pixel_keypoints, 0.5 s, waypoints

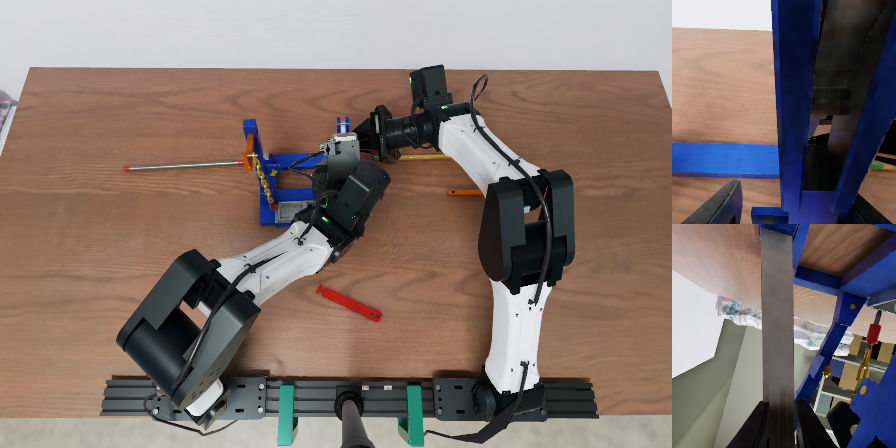R 22 -161 774, -91 10 39, 8 99 -6, 13. L 3 -119 752, -7 -67 74, 100 -6 4, 44. Camera 796, 1 -34 -94

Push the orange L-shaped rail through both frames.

R570363500510357502513403499 L511466487525404483488407486
